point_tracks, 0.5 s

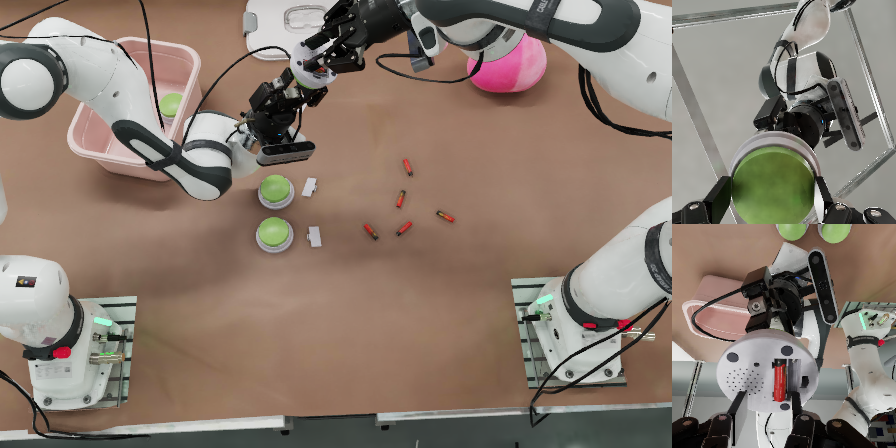R -38 -278 910, -80 27 53, 5 92 -38, 36. L -50 -260 958, 49 -36 -79, 79 -20 58, 67. Camera 1195, -1 -39 -92
0: (374.4, 20.1, 0.846)
1: (312.1, 40.3, 0.920)
2: (313.4, 67.9, 0.899)
10: (278.6, 109.5, 1.053)
11: (327.2, 71.9, 0.984)
12: (286.2, 74.1, 0.933)

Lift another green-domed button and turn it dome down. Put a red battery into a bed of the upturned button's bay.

0: (376.3, 20.4, 0.842)
1: (313.7, 41.0, 0.917)
2: (315.2, 68.5, 0.895)
10: (278.0, 108.7, 1.054)
11: (317.6, 71.3, 0.973)
12: (295.2, 72.5, 0.946)
